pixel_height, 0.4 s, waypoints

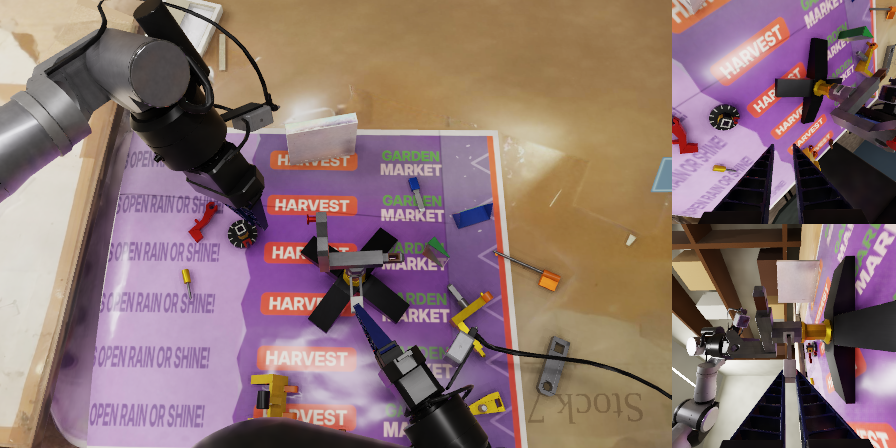R 35 775 152, -49 0 87, 2 100 1, 14. L -111 730 272, 40 88 -26, 74 -48 -47, 23. Camera 862, 0 94 34, 100 0 0

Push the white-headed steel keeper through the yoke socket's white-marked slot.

R360302088500500500486 L258221132500500500501
